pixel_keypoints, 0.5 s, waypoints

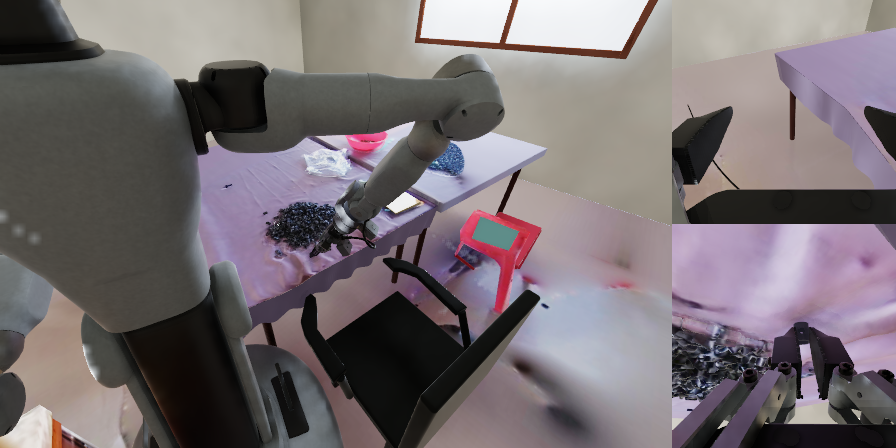R -79 101 939, -55 55 63, -27 59 -76, 11. L -763 -76 879, -29 -36 88, 95 -18 24, 98. Camera 670, 0 -79 -61

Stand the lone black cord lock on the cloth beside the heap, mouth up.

R496517501479538506474552496
